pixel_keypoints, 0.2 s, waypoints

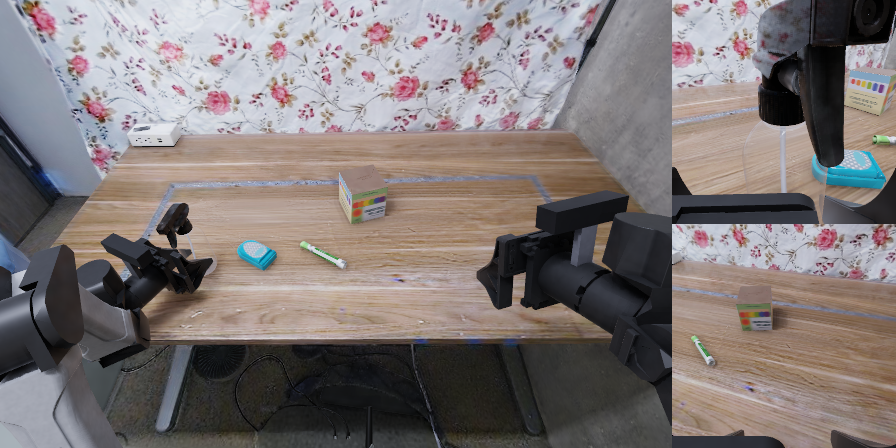R 254 72 508, -24 -32 92, 96 -20 18, 74. L -299 75 730, 45 -61 65, 89 28 -36, 56. Camera 615, -2 -69 -72

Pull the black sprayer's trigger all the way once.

R738639500 L318615514366554524353547502
